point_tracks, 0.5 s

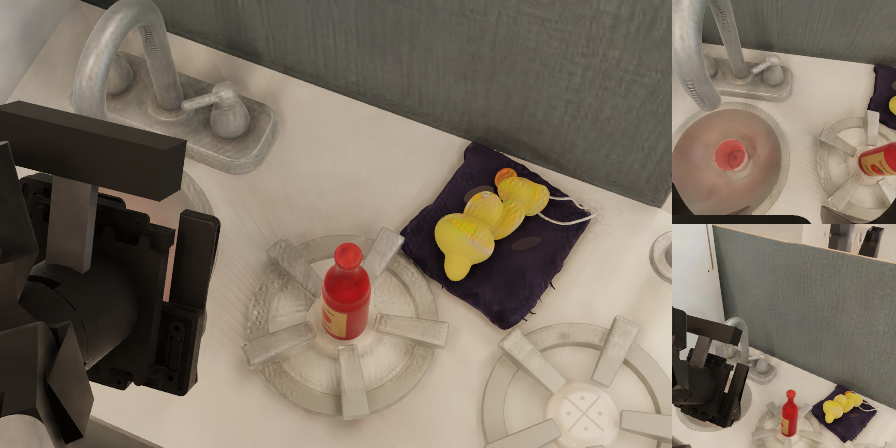R -115 57 622, 24 -26 93, 95 24 -18, 60. Camera 655, 0 -43 -90
0: (51.6, 397.1, 0.510)
1: (91.5, 299.7, 0.629)
2: (210.1, 332.2, 0.615)

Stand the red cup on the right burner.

0: (-16.6, 321.2, 0.547)
1: (31.7, 227.8, 0.663)
2: (143.1, 260.4, 0.650)
